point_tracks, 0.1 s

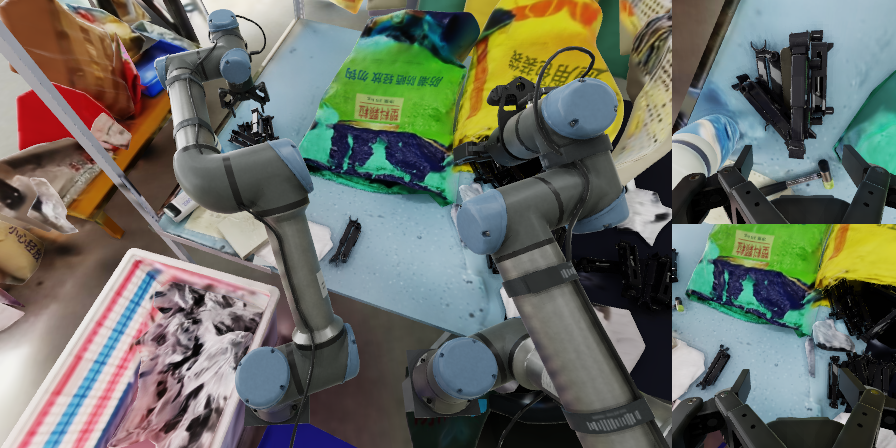R 303 -137 762, -2 2 100, 100 -6 2, 88. L -283 -359 1190, 2 51 86, 98 -17 8, 87. Camera 1013, -2 -51 -86
0: (509.6, 144.7, 0.642)
1: (455.6, 159.8, 0.761)
2: (506.6, 157.2, 0.763)
10: (240.3, 83.0, 1.087)
11: (265.7, 111.4, 1.194)
12: (232.8, 116.4, 1.186)

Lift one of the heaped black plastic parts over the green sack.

10: (239.6, 84.3, 1.104)
11: (266.0, 110.8, 1.211)
12: (233.9, 116.8, 1.206)
